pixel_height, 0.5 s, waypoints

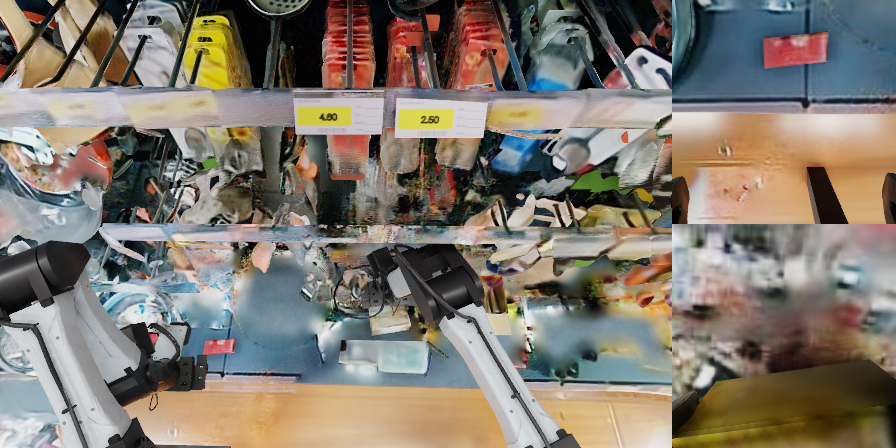R 117 1079 359, -1 97 24, 100 -1 7, 96. L -355 925 145, -1 96 27, 100 1 -1, 94. Camera 1131, -2 88 48, 100 2 0

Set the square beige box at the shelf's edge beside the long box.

R364273142508504505459 L184371206499501499501
